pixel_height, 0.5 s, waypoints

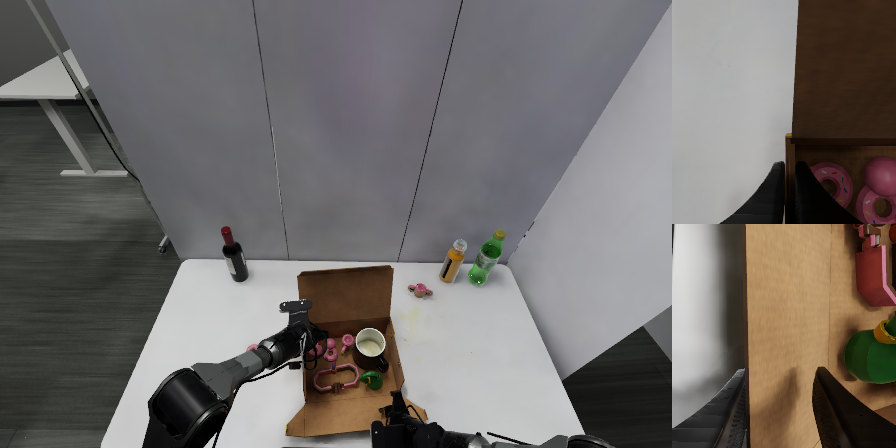R 128 897 219, -33 85 41, -8 -46 88, 33. L -88 853 416, -5 88 47, 100 0 10, 5. Camera 945, 1 71 71, 100 -1 0

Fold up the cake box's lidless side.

R386408059490502496501 L302335092500500500495
